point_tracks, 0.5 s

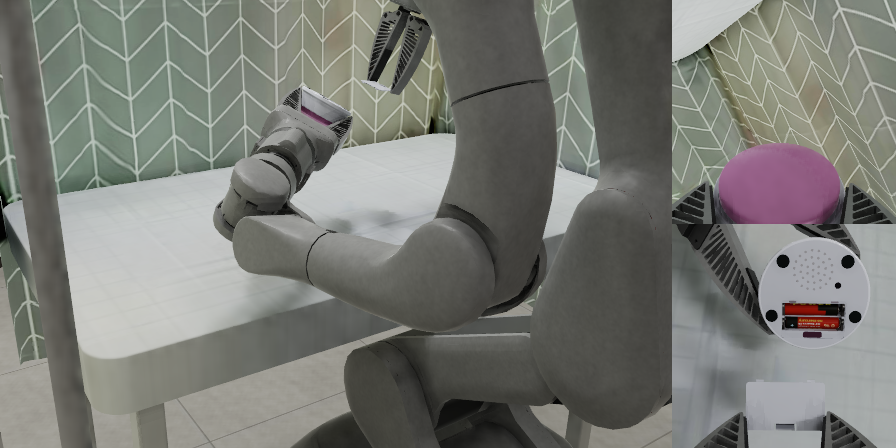R 80 -232 1164, -33 90 30, -62 -44 65, 46. L -22 -178 1130, 23 -47 85, -87 -49 -3, 80. Camera 427, 1 -93 -36
0: (413.1, 5.9, 1.129)
1: (399.9, 86.2, 1.143)
2: (372.7, 73.3, 1.186)
10: (300.6, 137.9, 1.027)
11: (293.8, 93.9, 1.128)
12: (349.6, 125.7, 1.131)

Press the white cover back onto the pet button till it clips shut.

0: (390.6, 10.4, 1.121)
1: (364.6, 85.4, 1.148)
2: (356.6, 81.0, 1.161)
10: (300.6, 137.9, 1.027)
11: (304.9, 100.2, 1.129)
12: (338.6, 119.5, 1.130)
